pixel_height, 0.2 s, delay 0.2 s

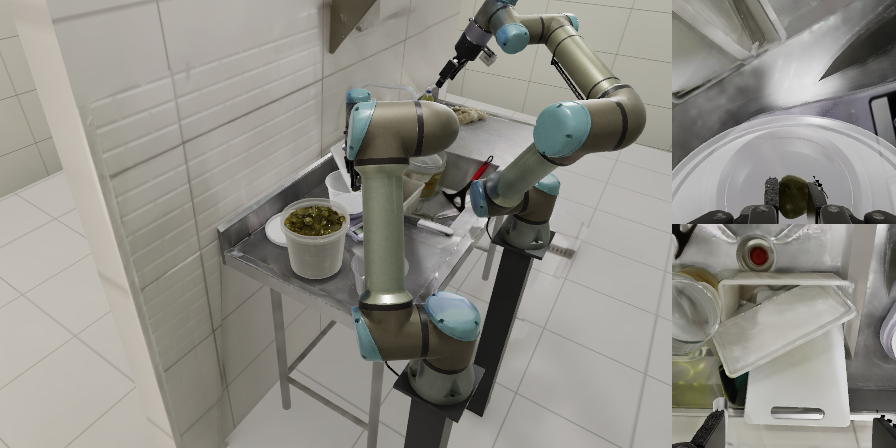R 345 532 1515, -38 88 28, -57 2 -82, 88. L 68 840 1387, 0 100 0, 43 0 -90, 19. Camera 951, 0 58 81, 100 0 0

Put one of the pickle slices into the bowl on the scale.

L355195075500499500507
